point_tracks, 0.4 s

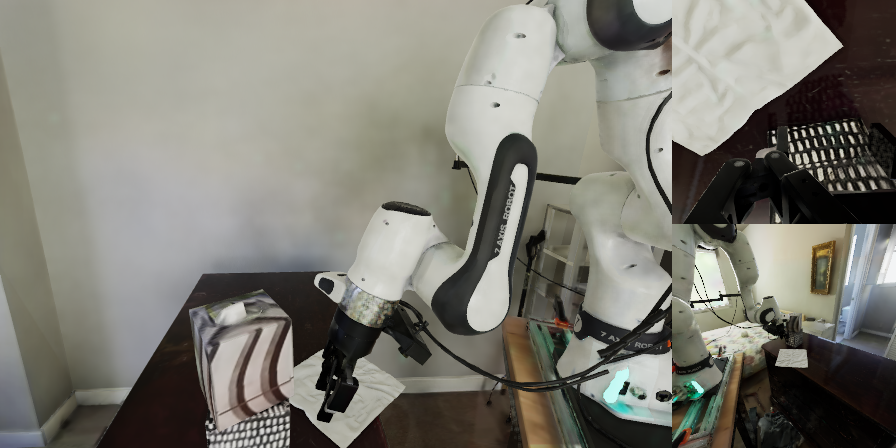R -21 291 538, -36 91 20, 10 25 -96, 61. Camera 513, 4 -96 -27
0: (350.3, 339.1, 0.514)
1: (322.0, 382.3, 0.578)
2: (325.0, 420.6, 0.499)

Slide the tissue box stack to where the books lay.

0: (349.0, 344.8, 0.512)
1: (318.4, 386.9, 0.574)
2: (325.2, 427.5, 0.497)
